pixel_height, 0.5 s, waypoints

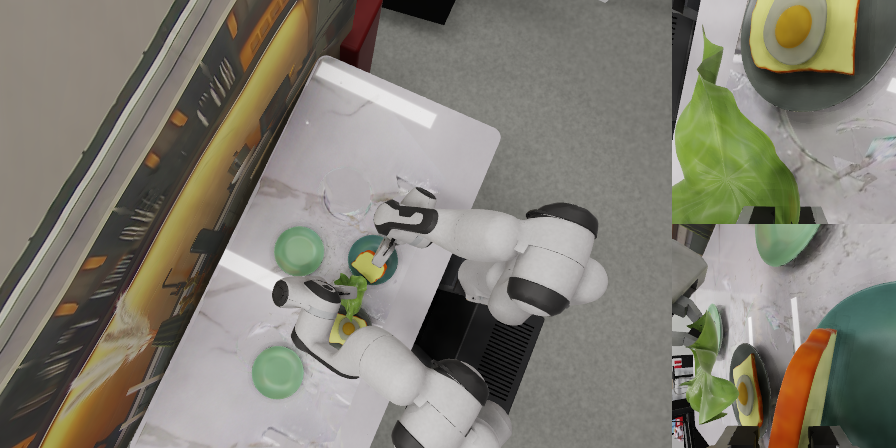R 136 1240 14, -45 60 -66, 34 80 50, 23. L 3 1237 -87, 53 85 -3, -84 53 5, 7. Camera 1361, 0 99 10, 100 0 0

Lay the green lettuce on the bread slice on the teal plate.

R382251107516500489527 L337290124499500501497
